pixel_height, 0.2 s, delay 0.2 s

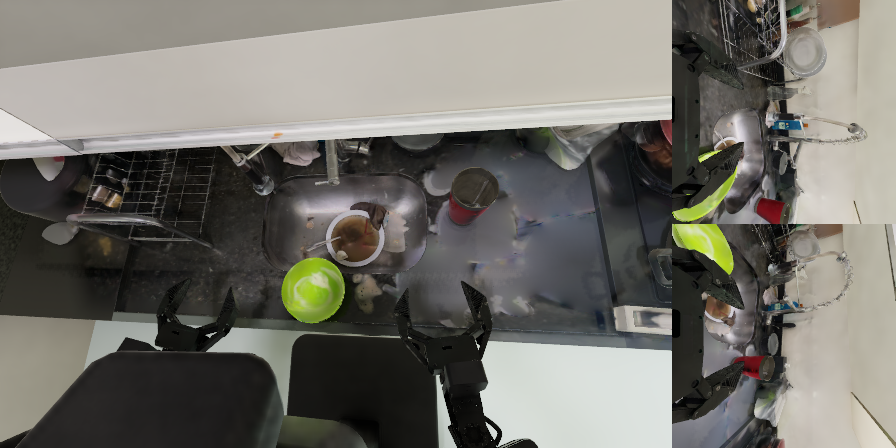R 61 658 101, -11 26 96, 99 0 11, 95. L -384 671 118, 20 29 94, 98 1 -21, 95. Camera 876, -17 94 30, 98 18 0

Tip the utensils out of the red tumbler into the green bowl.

R444266193501505499500
